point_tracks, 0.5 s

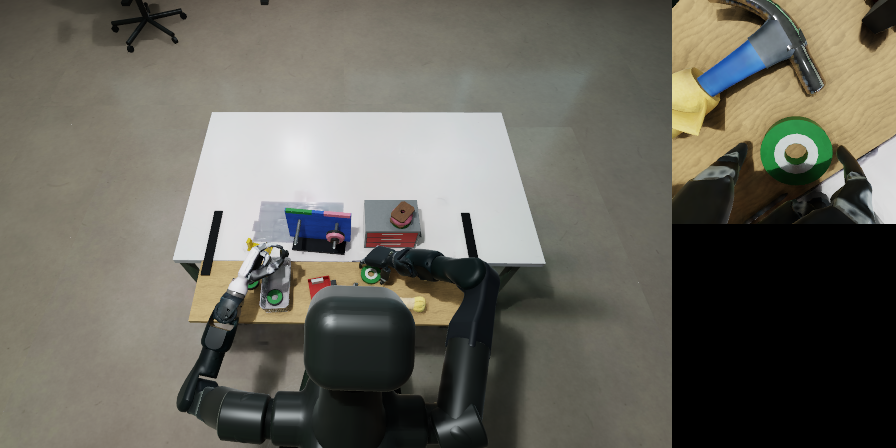R 123 176 1344, -3 62 79, -77 -52 38, 78, tips 8 76 177, 7 170 187, -5 90 119, -23 94 124, -42 95 121. L -160 89 1148, 99 -16 -4, -14 -97 20, 29, tips -14 110 164, -14 164 173, 1 110 113, 22 112 112, 38 116 113. Camera 1257, -1 -53 -85
0: (376.2, 256.3, 1.249)
1: (384.1, 284.2, 1.325)
2: (360.9, 267.8, 1.362)
3: (0.008, 0.076, 0.177)
4: (0.007, 0.170, 0.187)
5: (-0.005, 0.090, 0.119)
6: (-0.023, 0.094, 0.124)
7: (-0.042, 0.095, 0.121)
10: (240.4, 260.8, 1.152)
11: (279.9, 246.2, 1.153)
12: (281.8, 263.0, 1.143)
13: (-0.014, 0.110, 0.164)
14: (-0.014, 0.164, 0.173)
15: (0.001, 0.110, 0.113)
16: (0.022, 0.112, 0.112)
17: (0.038, 0.116, 0.113)

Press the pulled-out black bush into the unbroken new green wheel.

0: (395.4, 253.5, 1.207)
1: (399.3, 285.2, 1.278)
2: (375.9, 264.3, 1.320)
10: (258.5, 252.2, 1.145)
11: (300.2, 249.5, 1.155)
12: (300.0, 256.4, 1.152)
13: (-0.014, 0.109, 0.165)
